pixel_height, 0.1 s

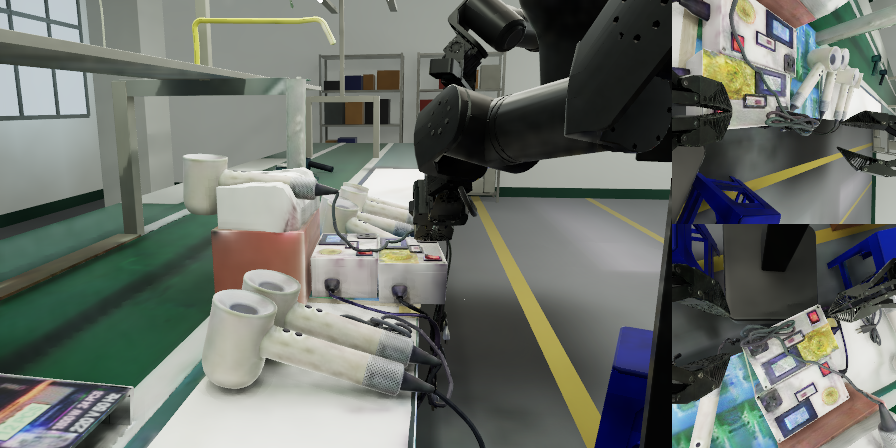R 222 142 1127, -16 95 -26, -87 0 50, 47. L 162 221 934, 6 57 82, 100 0 -8, 0. Camera 339, 0 21 98, 100 1 0

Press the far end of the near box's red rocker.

R446177198500500500501 L430245101500500500500
